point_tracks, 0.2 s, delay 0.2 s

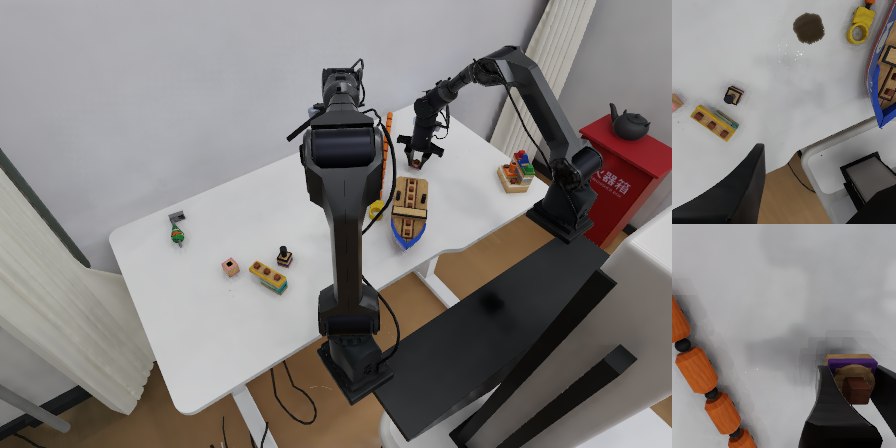R 255 -193 1337, -1 63 78, 88 37 -29, 30. L 10 -119 911, 1 57 82, 99 -12 8, 115. Camera 932, 0 -64 -77
0: (423.0, 132.6, 1.244)
1: (409.2, 160.3, 1.344)
2: (424.1, 165.6, 1.329)
10: (340.7, 126.4, 0.812)
11: (371.5, 165.1, 0.916)
12: (309.4, 172.2, 0.905)

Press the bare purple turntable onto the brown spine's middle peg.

0: (424.2, 129.7, 1.168)
1: (414.4, 161.5, 1.263)
2: (421.0, 163.2, 1.258)
10: (340.7, 126.3, 0.812)
11: (371.4, 165.0, 0.916)
12: (309.4, 172.2, 0.905)
